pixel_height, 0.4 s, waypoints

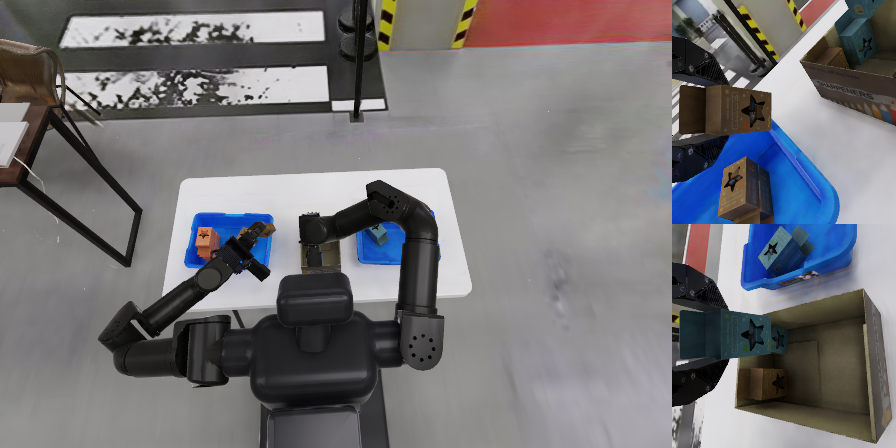R -28 1208 638, 18 83 53, -98 18 5, 50. L -275 1219 616, 15 65 74, -71 60 -37, 50. Camera 1397, 1 89 47, 100 -1 0

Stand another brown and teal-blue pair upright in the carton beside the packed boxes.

R323223187495489488496 L258229181502508510495
